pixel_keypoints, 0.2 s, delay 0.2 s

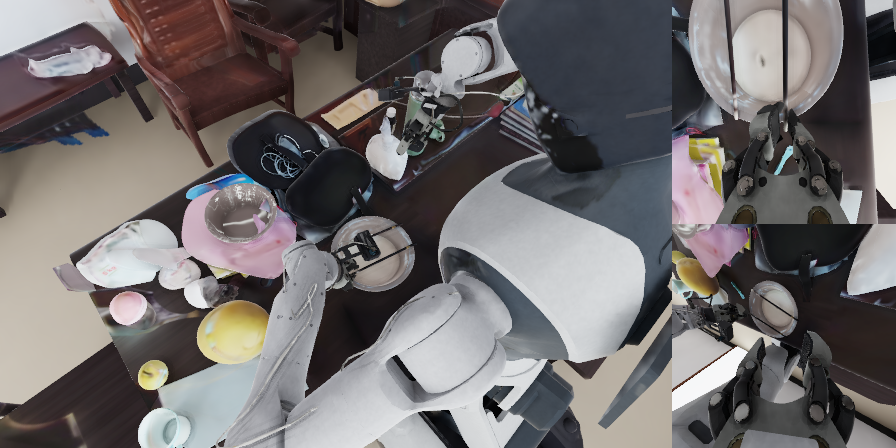R 173 -188 893, -40 62 67, 58 -40 71, 50. L 38 132 939, 40 16 90, 45 82 -35, 5. Camera 982, 0 -50 -87

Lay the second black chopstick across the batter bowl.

R596328500 L496573516516581515512573512
